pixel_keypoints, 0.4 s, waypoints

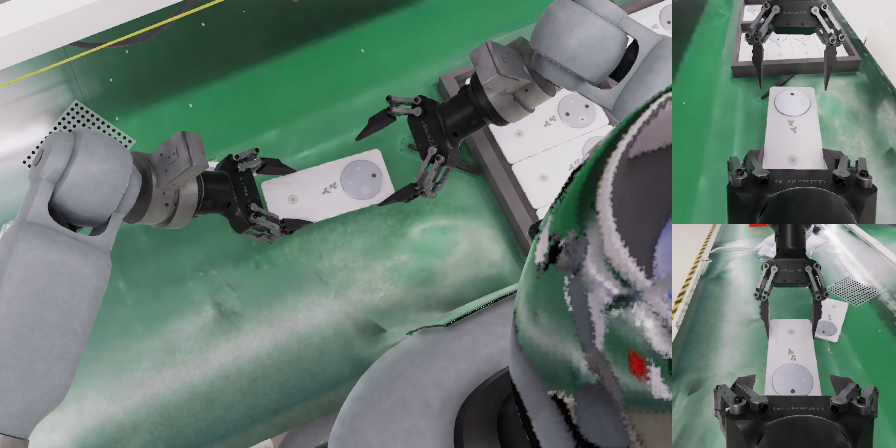R 41 -65 968, -73 42 54, -30 -91 30, 89. L -45 -34 979, 68 1 73, 31 90 -30, 71. Camera 1012, 0 -31 -95

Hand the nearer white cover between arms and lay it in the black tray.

R606355504543480505518369503 L390453498474503500455417496
